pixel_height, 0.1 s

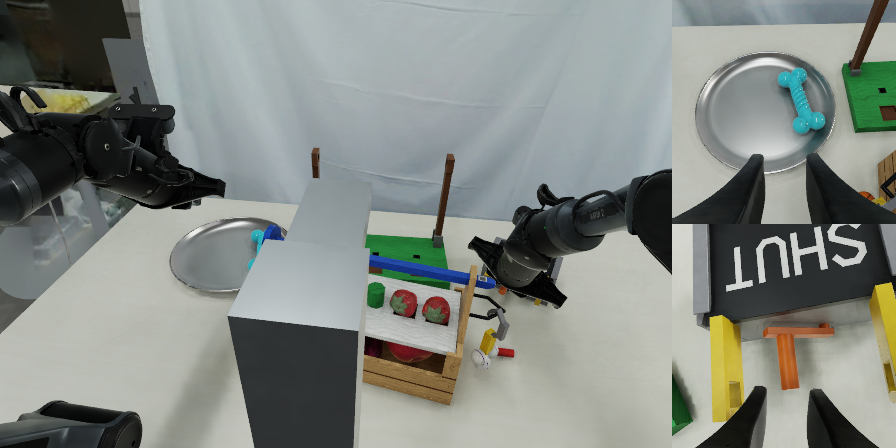R 303 496 555, 20 82 54, 72 25 -64, 20. L -214 299 519, 11 67 74, 99 0 -15, 21. Camera 566, 0 56 83, 100 0 0

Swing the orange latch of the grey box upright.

R508282069499501500499 L186195267500500500501
